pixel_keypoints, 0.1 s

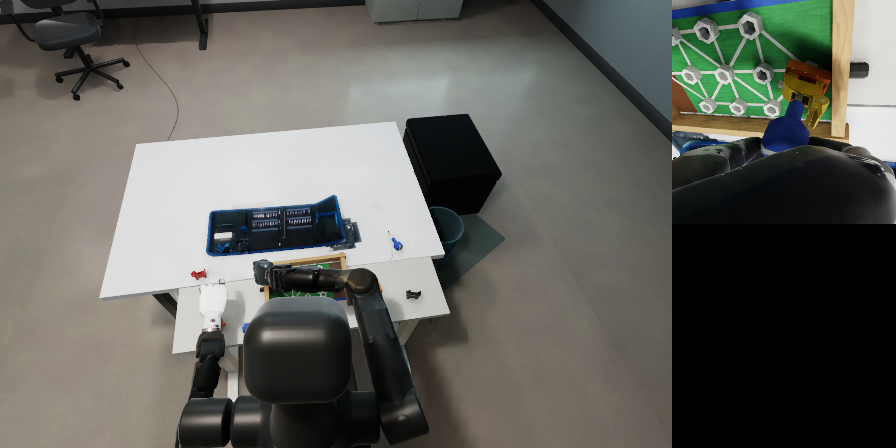R -219 177 1234, 23 24 94, -97 12 21, 32, tips -33 85 168, -36 140 179, -33 94 115, -52 94 112, -70 99 108. L -389 212 1180, -19 -24 95, 17 -96 -21, 30, tips 3 90 164, 5 143 177, 14 99 111, 32 102 111, 50 107 111. Camera 1237, 2 -57 -82

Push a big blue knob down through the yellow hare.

R424572506444577507433578505t500500500 L380619500385582499384607501t500501500i500500500l500500500
